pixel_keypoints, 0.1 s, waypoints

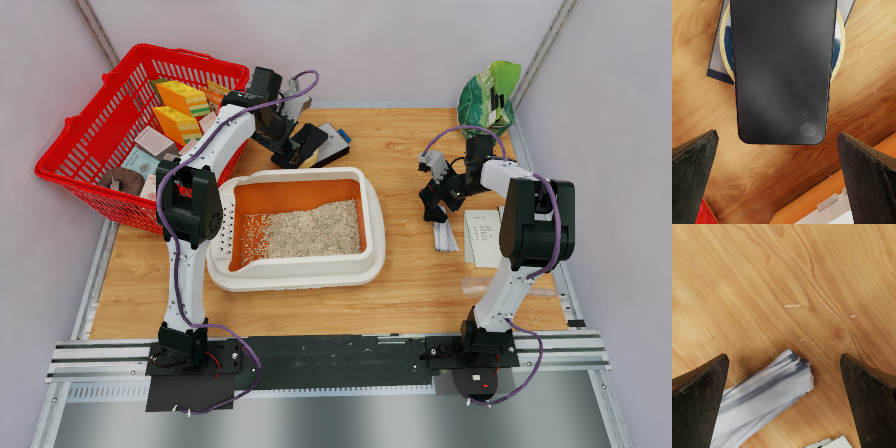R 264 -47 1077, -50 15 85, 57 -68 46, 88. L -137 -191 1045, 29 6 95, 79 54 -28, 88. Camera 934, 2 -49 -87

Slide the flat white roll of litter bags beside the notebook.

R633477466585494484618462473 L426374500463406500432375500
